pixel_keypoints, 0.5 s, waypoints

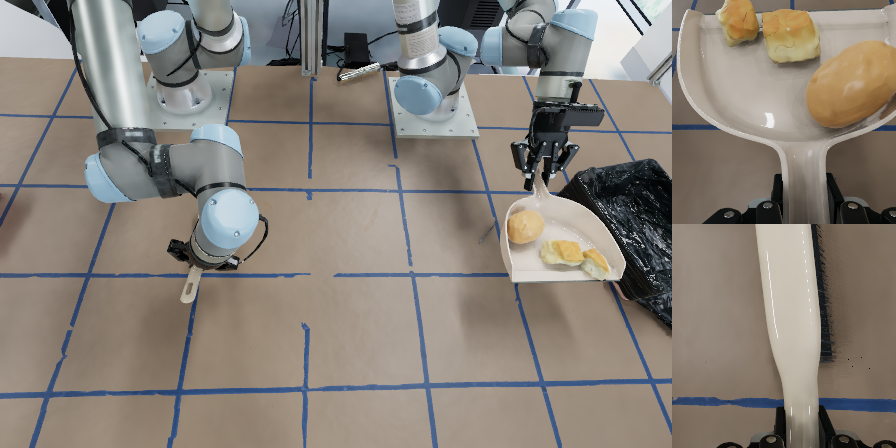R -291 84 778, -47 30 83, 87 31 38, 23. L 428 -84 787, -3 93 36, -100 0 -7, 31. Camera 792, 6 -50 -86

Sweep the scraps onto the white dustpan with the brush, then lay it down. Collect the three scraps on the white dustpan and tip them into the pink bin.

R374538501347552495380565508 L712356500694442502703442499
